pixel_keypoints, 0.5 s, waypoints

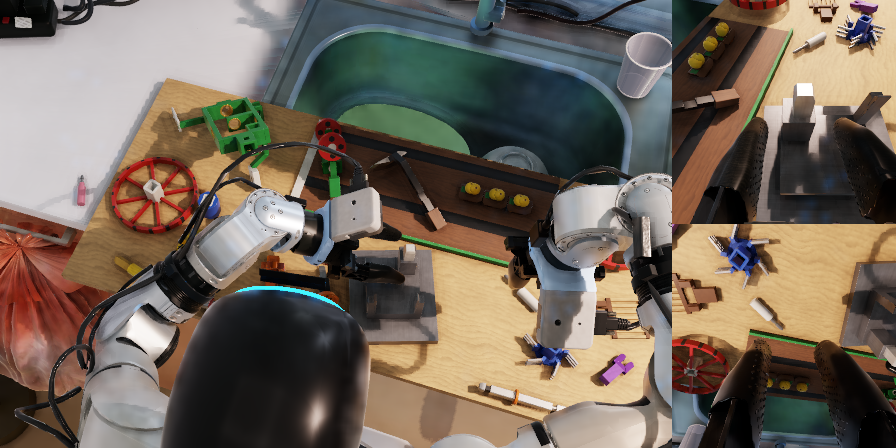R 208 60 777, -4 38 93, -100 -4 -2, 31. L 67 37 866, 87 23 44, 1 88 -48, 45. Camera 860, 0 -47 -88

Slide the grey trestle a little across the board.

R733525500721586500670584500 L484519514573586516570518513
